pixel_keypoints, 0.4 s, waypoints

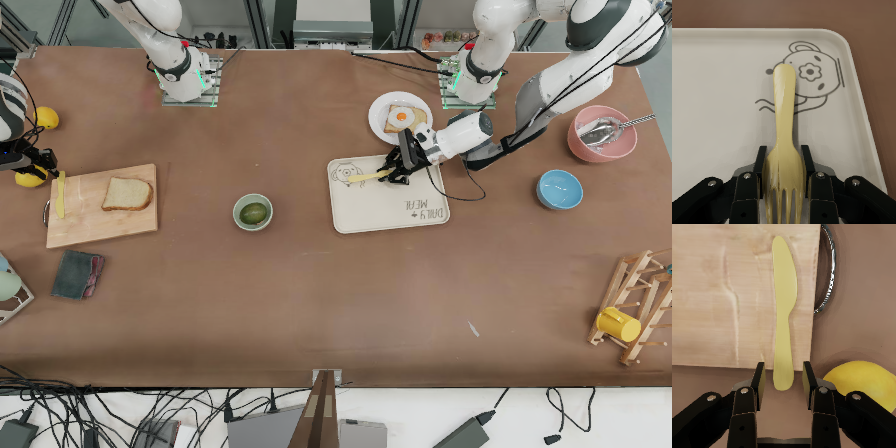R -906 -156 1065, 3 48 88, -97 22 -9, 38. L 153 -163 1127, -72 30 62, -11 -94 32, 31. Camera 1035, 1 -33 -95

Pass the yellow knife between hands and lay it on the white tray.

R192396530234429528212436526 L577403495545413498549439493
